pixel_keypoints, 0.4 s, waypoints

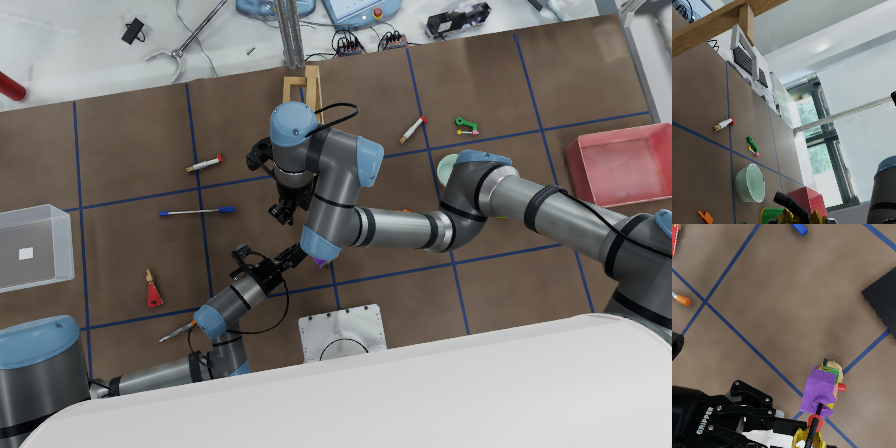R -92 -25 941, -7 46 89, 63 -67 39, 48. L -65 42 1030, 73 -60 34, 39 -5 -92, 33. Camera 1347, -1 -18 -98

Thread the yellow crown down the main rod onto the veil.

R459442500449499499471468502 L444582513479533522475528488
